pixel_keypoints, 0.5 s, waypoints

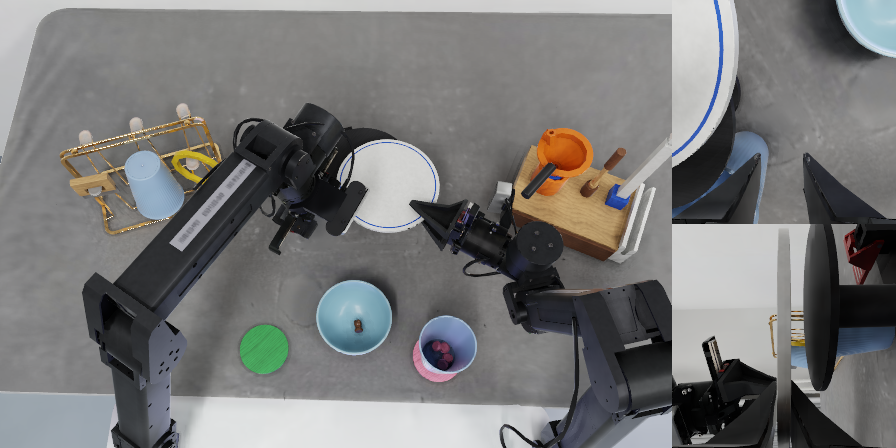R 124 -25 898, -85 -47 23, 3 39 92, 6. L -32 -13 900, 19 31 93, -49 85 -18, 24. Camera 976, -2 -37 -93

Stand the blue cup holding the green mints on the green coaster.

R652530495581469496581477491 L448415515455476515470439516
